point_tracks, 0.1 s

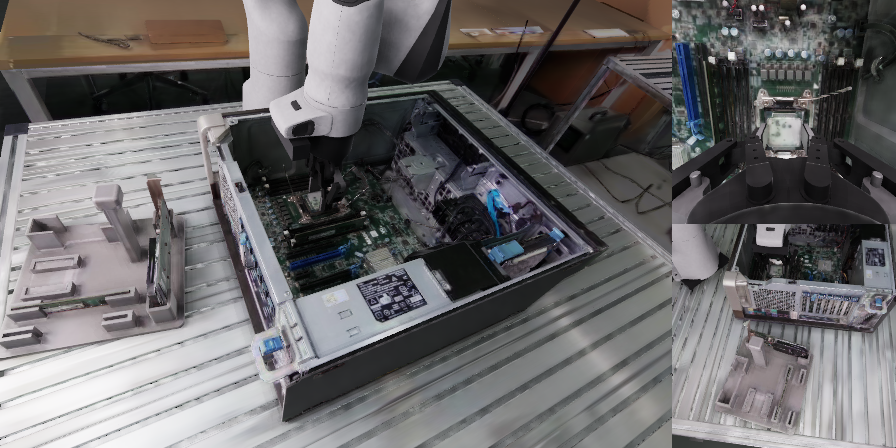R -28 -54 625, -14 64 76, -42 -73 54, 40. Camera 492, 15 -64 -75
0: (328.8, 139.7, 0.534)
1: (327.3, 205.8, 0.609)
2: (314.2, 183.1, 0.641)

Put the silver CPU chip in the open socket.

0: (328.6, 141.5, 0.537)
1: (325.8, 205.1, 0.614)
2: (315.1, 186.5, 0.641)
